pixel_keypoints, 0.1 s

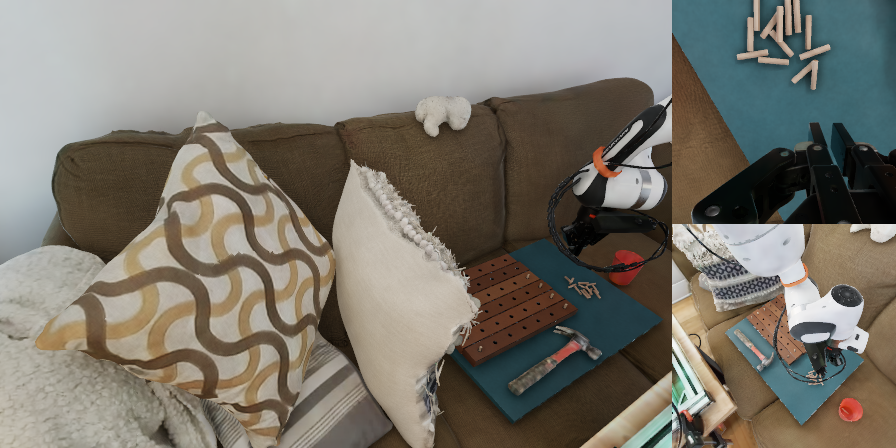R 673 77 1189, -6 79 61, -99 1 -11, 13. Camera 880, 5 -80 -60

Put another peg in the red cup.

R754491500740541499733542500
